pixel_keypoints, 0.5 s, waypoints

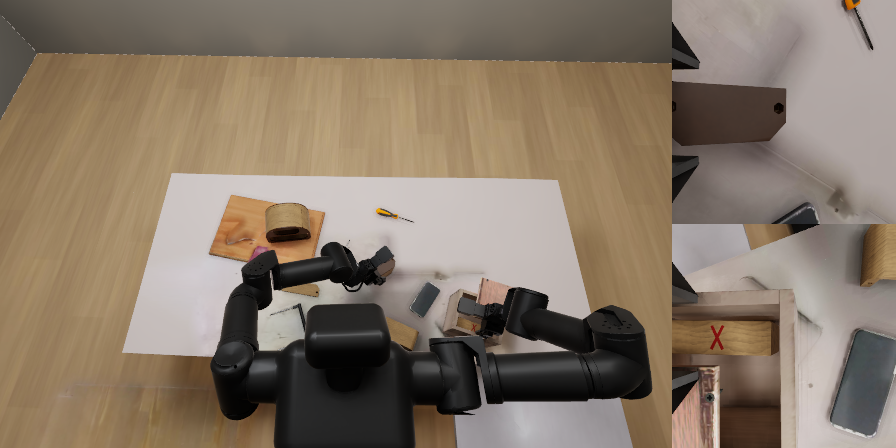R 497 344 1167, 1 41 91, 33 -86 39, 51. L 158 185 1323, 44 10 89, 55 76 -35, 65. Camera 1375, -2 -40 -92

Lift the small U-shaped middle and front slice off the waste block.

R659642500643667498646633502 L530573508545579513537564503
